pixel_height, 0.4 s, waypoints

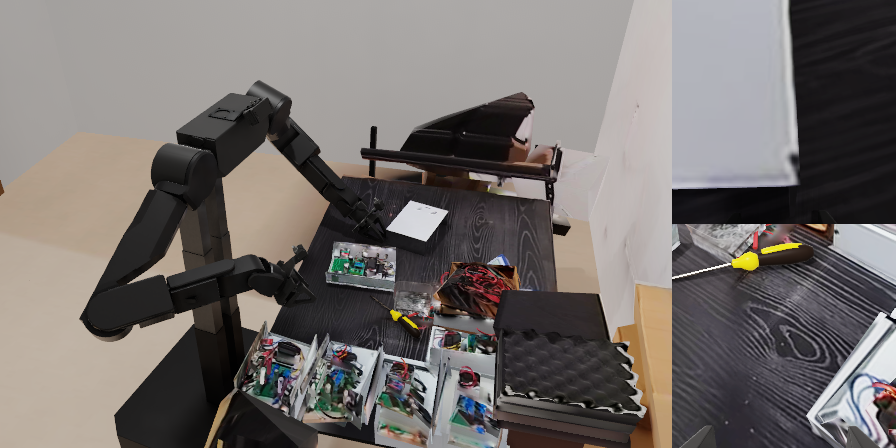R -70 1006 1175, 72 62 30, 38 0 -92, 49. L 157 1224 1711, 71 60 -38, -48 2 -88, 29. Base. Camera 1244, 0 56 83, 100 0 0

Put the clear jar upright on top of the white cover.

R308292238500500500501 L378222083501498502505 B500500500
